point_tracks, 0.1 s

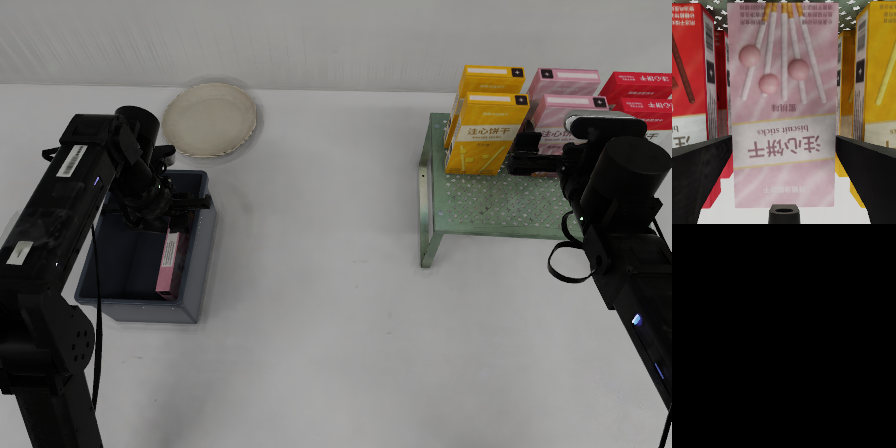R 313 -131 670, 6 -71 70, -100 -5 3, 88. L -266 11 806, 13 47 87, -99 5 12, 24. Camera 784, -1 -48 -88
0: (588.5, 185.8, 0.586)
1: (601.1, 130.9, 0.669)
2: (522.4, 127.7, 0.672)
10: (141.9, 192.6, 0.702)
11: (163.9, 231.4, 0.809)
12: (189.1, 230.1, 0.804)

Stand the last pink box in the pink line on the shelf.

0: (591.5, 182.7, 0.580)
1: (605.9, 125.6, 0.660)
2: (525.7, 121.9, 0.663)
10: (141.7, 192.6, 0.702)
11: (167.2, 231.1, 0.808)
12: (185.5, 230.2, 0.804)
